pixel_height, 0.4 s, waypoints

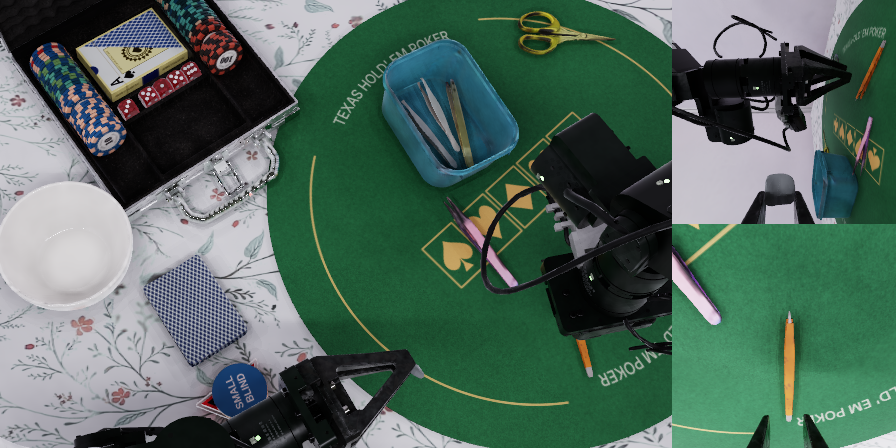R 266 827 241, 4 100 -2, 98 -4 20, 20. L 85 742 172, 86 0 50, 0 100 0, 17. Camera 879, 5 93 36, 100 -5 0

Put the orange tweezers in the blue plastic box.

R601363037500502504501 L397367137500500500499
